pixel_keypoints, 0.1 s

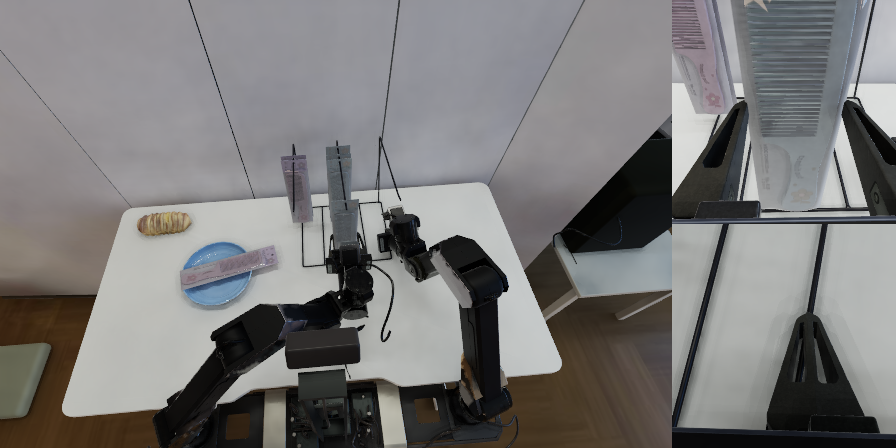R 155 22 1053, -20 -32 93, 97 -20 14, 0. L 24 37 873, -9 -80 59, 100 -9 3, 60. Camera 903, -2 -56 -83

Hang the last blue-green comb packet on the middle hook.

R568541512549524514556522513 L514576516516512514500513515
